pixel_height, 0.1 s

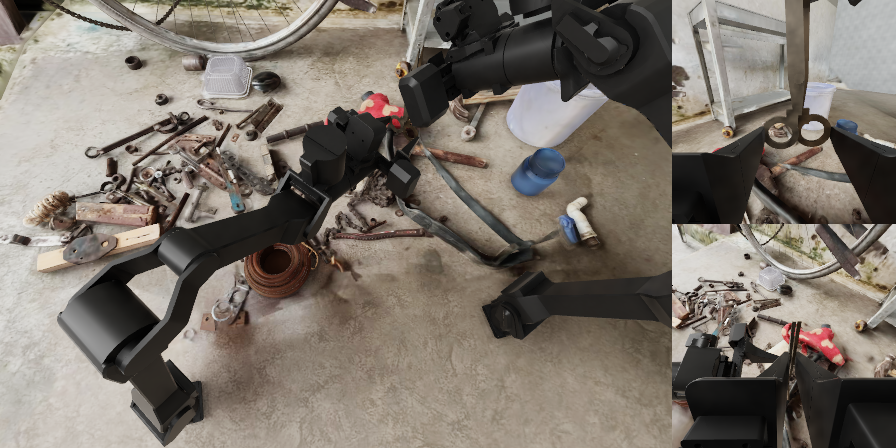R 123 323 381, -50 66 56, 75 0 66, 4. L 111 429 378, 74 4 68, 68 -1 -74, 57. Camera 653, 0 91 42, 100 0 0

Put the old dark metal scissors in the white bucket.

R421079330500500499496 L399131226500500500529
